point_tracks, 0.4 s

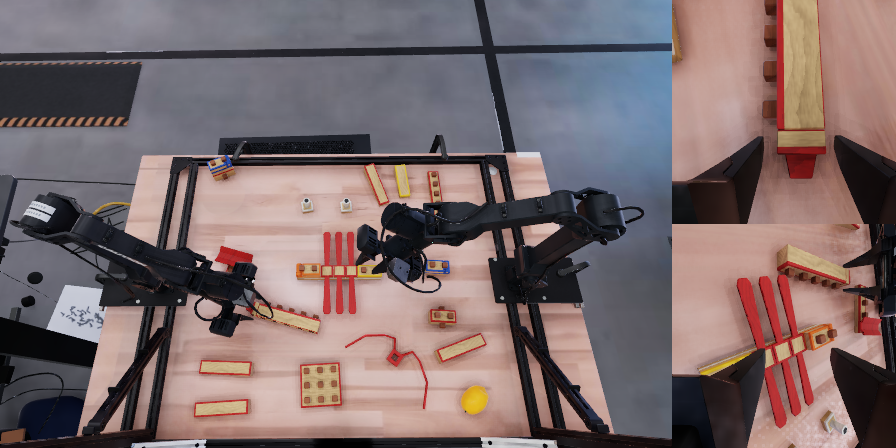R 74 97 923, -64 47 61, -77 -46 -45, 45. L -211 211 999, 48 48 73, -26 88 -40, 50. Camera 1024, 0 -42 -91
0: (406.1, 243.0, 0.850)
1: (377.7, 271.5, 0.937)
2: (357.4, 260.0, 0.908)
10: (219.1, 290.6, 0.912)
11: (247.4, 321.4, 0.985)
12: (257.2, 294.5, 1.014)

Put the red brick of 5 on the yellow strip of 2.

0: (406.1, 243.0, 0.850)
1: (377.5, 271.4, 0.937)
2: (357.5, 260.1, 0.909)
10: (221.3, 292.3, 0.918)
11: (249.4, 322.6, 0.991)
12: (259.0, 296.1, 1.019)
